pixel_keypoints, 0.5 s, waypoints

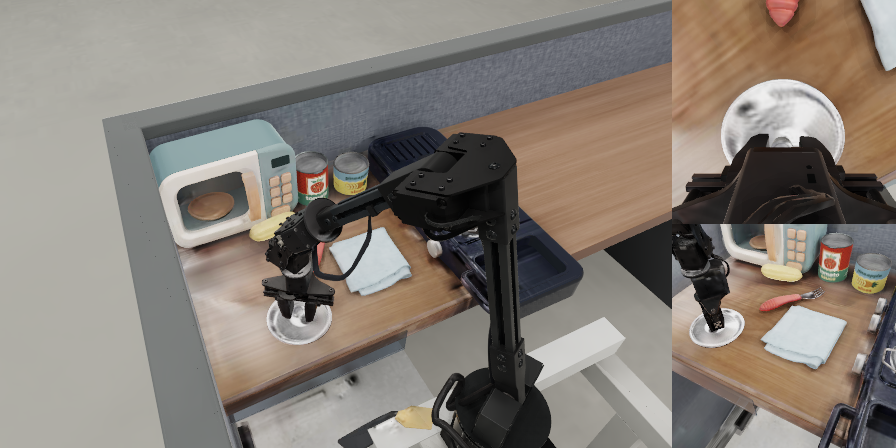R -53 123 728, -1 70 71, 99 13 -11, 20. Camera 621, 0 -71 -71

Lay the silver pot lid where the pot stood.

R458526477455610478468613481
